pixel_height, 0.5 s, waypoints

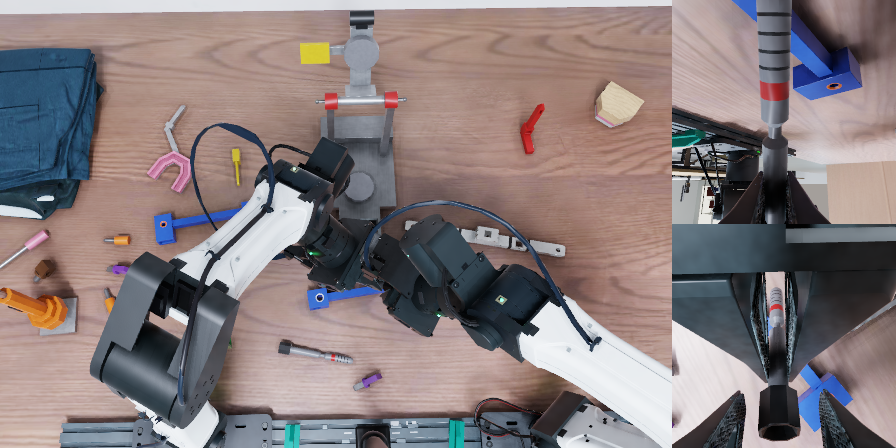R 79 778 182, -43 87 26, 49 -2 87, 35. L 56 795 193, 62 71 -34, 47 1 88, 9. Camera 891, 0 94 33, 100 0 0

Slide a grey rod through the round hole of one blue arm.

R393287113500500500491 L376282096500500500491
